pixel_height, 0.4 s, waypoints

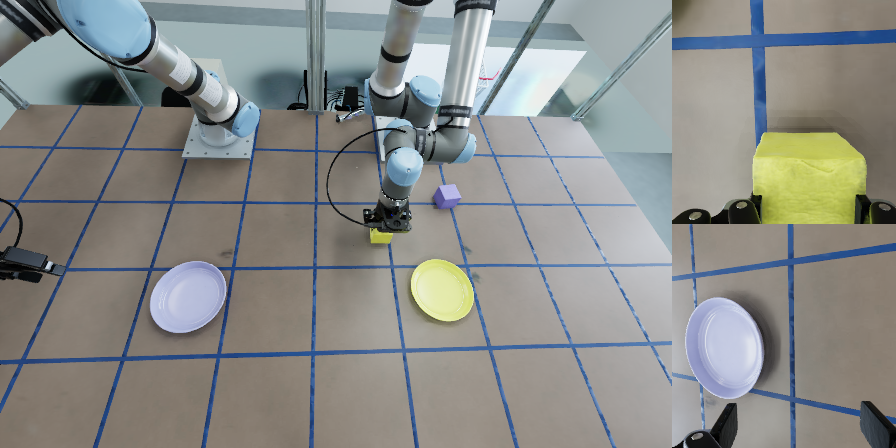R -588 629 214, 46 89 2, -89 46 -2, 88. L 188 766 432, 0 100 0, -100 0 1, 52. Camera 815, 5 86 50, 100 -6 0

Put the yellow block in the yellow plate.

R052276186500500500500 L386217124500500501460
